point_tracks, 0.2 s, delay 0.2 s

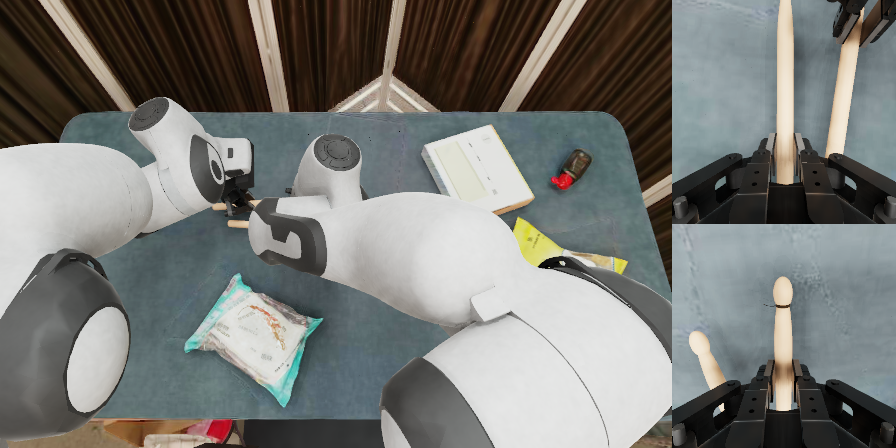R -77 4 894, -24 33 91, -7 93 -35, 15. L -195 -50 911, 25 35 90, 8 92 -38, 15. Camera 876, -1 -37 -93
0: (310.5, 205.2, 0.784)
1: (301.0, 218.4, 0.900)
2: (299.4, 233.4, 0.888)
10: (219.5, 176.5, 0.803)
11: (247.3, 208.4, 0.904)
12: (247.2, 194.1, 0.918)

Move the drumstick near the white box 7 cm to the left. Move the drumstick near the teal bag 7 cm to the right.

0: (301.6, 206.5, 0.789)
1: (293.5, 223.3, 0.902)
2: (292.4, 231.9, 0.895)
10: (231.2, 178.2, 0.811)
11: (256.5, 208.0, 0.915)
12: (257.7, 199.7, 0.922)
